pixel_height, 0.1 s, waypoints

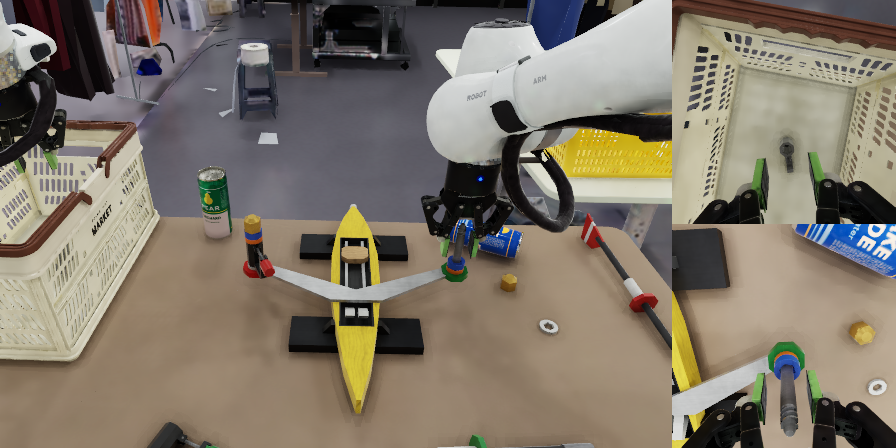R 204 489 661, 0 100 2, 100 0 -1, 41. L -481 387 743, -9 95 31, 96 0 28, 40. Camera 585, 1 56 83, 100 -2 0

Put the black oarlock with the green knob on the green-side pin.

R464219151500501500501 L042161223496490497491
